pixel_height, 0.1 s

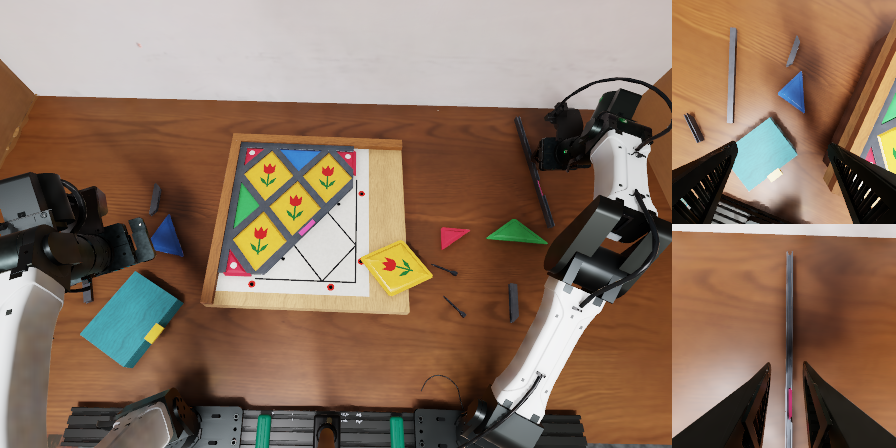R 491 694 507, -1 87 49, 100 0 3, 31. L -354 577 224, -15 91 39, 93 0 37, 91. Camera 751, 1 90 43, 100 -2 0

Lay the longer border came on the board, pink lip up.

R542161053501500500501 L119251174
